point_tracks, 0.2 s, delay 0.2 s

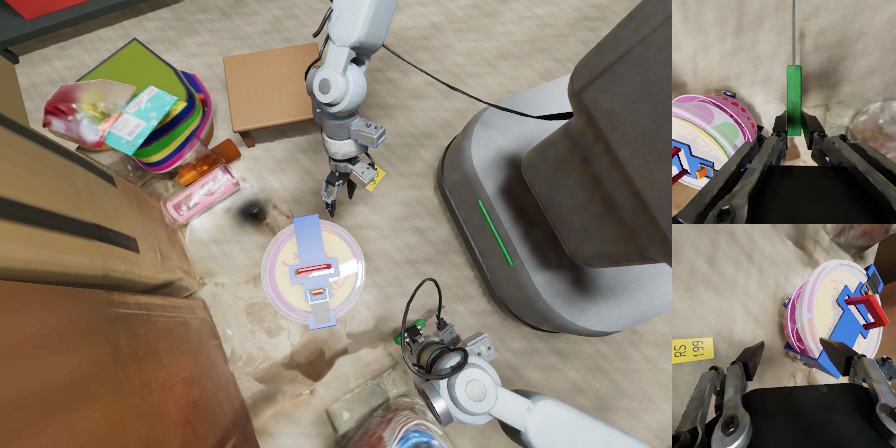R 14 -44 801, 2 69 72, -56 60 -57, 80. L 162 261 755, -8 9 99, 46 89 -5, 18. Camera 937, 0 -21 -98
0: (341.5, 166.3, 0.714)
1: (352.5, 195.1, 0.829)
2: (330.2, 218.0, 0.773)
10: (423.7, 351.0, 0.635)
11: (409.4, 343.1, 0.754)
12: (401.8, 328.4, 0.755)

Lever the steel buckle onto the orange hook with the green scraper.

0: (368.1, 150.4, 0.740)
1: (362.8, 176.7, 0.862)
2: (358.3, 201.4, 0.800)
10: (405.4, 355.3, 0.728)
11: (409.1, 340.7, 0.843)
12: (404.3, 334.3, 0.846)
